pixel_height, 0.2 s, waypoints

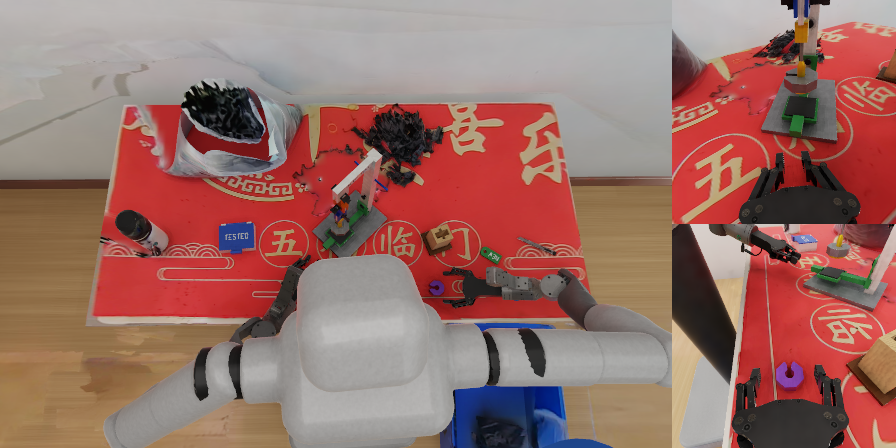R 298 1149 202, -92 39 8, 9 -2 100, 68. L -68 1156 277, 44 33 83, 88 0 -47, 22. Camera 1200, 0 95 32, 100 0 0

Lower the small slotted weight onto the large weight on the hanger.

R443288039500502500491 L313261044500500500501
